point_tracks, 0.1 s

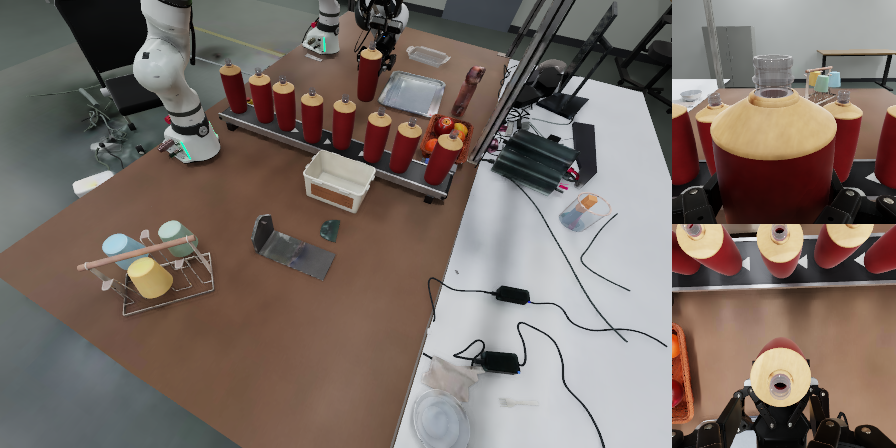R 135 -663 938, -7 59 81, -90 -38 20, 60. L 123 -577 1054, -44 84 -32, -90 -38 21, 77. Camera 772, 6 -59 -81
0: (383.5, -19.8, 0.841)
1: (387.5, 29.2, 0.930)
2: (365.2, 23.6, 0.946)
10: (381.0, 50.1, 1.091)
11: (356.9, 67.4, 1.064)
12: (380.8, 74.2, 1.043)

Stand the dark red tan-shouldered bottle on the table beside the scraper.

0: (383.5, -19.7, 0.841)
1: (387.5, 29.2, 0.930)
2: (365.3, 23.6, 0.946)
10: (381.4, 48.4, 1.083)
11: (362.3, 66.8, 1.050)
12: (376.5, 70.9, 1.038)
